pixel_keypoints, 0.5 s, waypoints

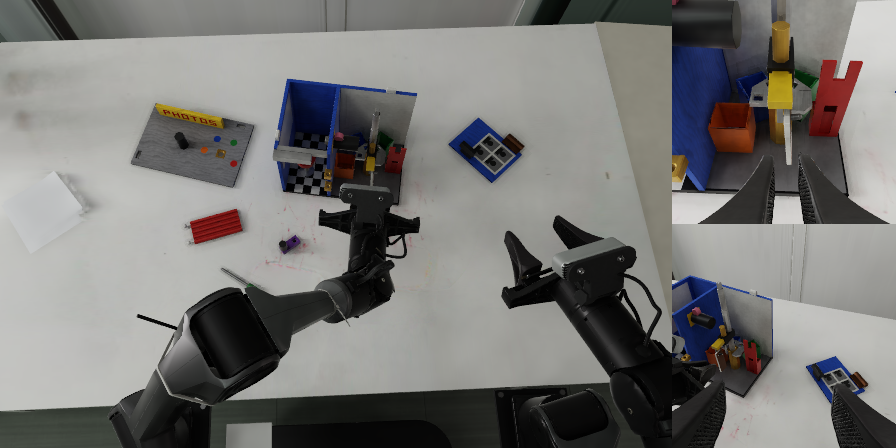R 257 14 693, -29 -69 66, 95 -29 12, 62. L 59 -51 941, 7 -65 75, 100 8 -3, 13. Camera 957, 1 -35 -94

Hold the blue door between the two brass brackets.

R757629500669532500731502500 L533529498541458498525457498
